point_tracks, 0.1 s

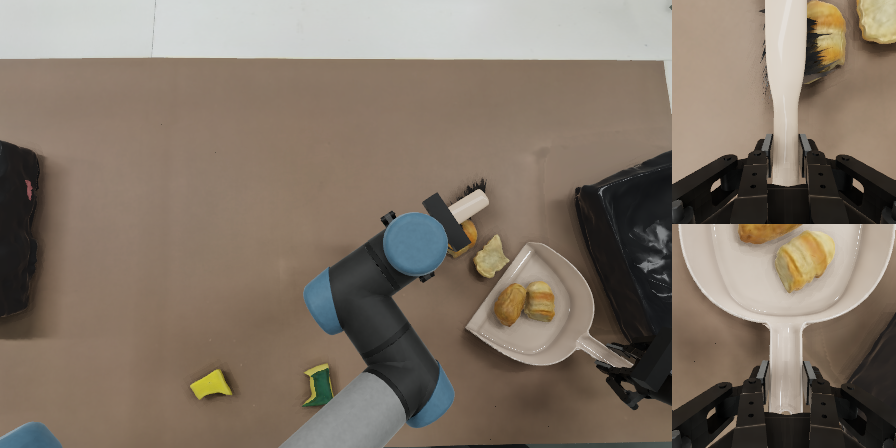R 490 239 768, -17 3 99, 62 -77 13, 28. L 128 43 799, 11 7 99, 53 84 -12, 21. Camera 874, 2 -15 -99
0: (675.5, 380.5, 0.649)
1: (604.7, 369.8, 0.764)
2: (619.4, 347.7, 0.771)
10: (408.8, 245.9, 0.680)
11: (411.4, 256.7, 0.796)
12: (399.0, 237.8, 0.801)

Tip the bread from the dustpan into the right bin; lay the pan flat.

0: (675.7, 380.6, 0.649)
1: (609.1, 363.4, 0.766)
2: (615.3, 354.2, 0.769)
10: (442.0, 294.0, 0.668)
11: (436.1, 290.9, 0.786)
12: (428.4, 282.5, 0.788)
